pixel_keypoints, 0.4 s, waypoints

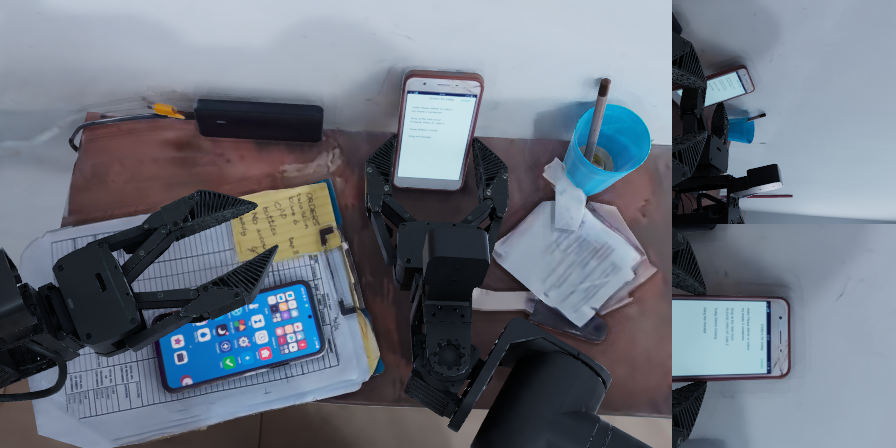R 100 -92 781, 4 -88 47, 100 4 0, 77. L -64 5 649, 89 -41 20, 45 85 -28, 40. Camera 775, 0 -32 -95

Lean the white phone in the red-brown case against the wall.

R600522500567364500628368500 L292599500440555500410465500
